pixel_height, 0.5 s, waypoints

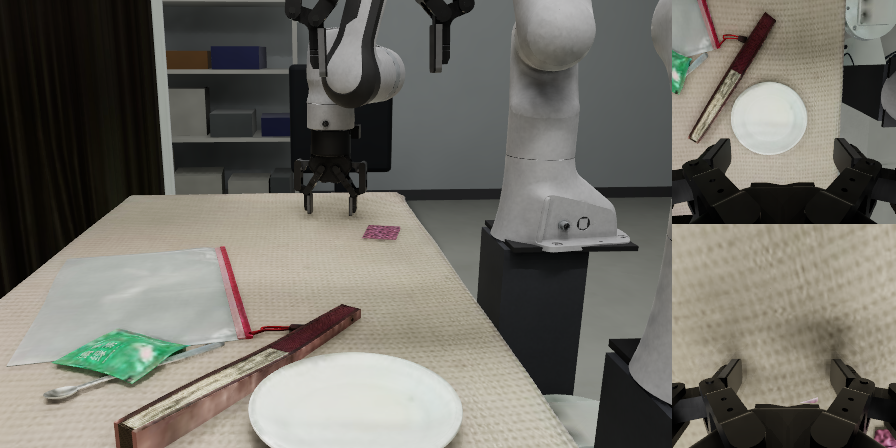R -10 290 1172, 0 100 -1, 98 0 -20, 73. L 35 10 525, 4 100 0, 100 -4 2, 85. Camera 304, 0 26 96, 100 0 0

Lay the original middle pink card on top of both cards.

R331205022500499499474
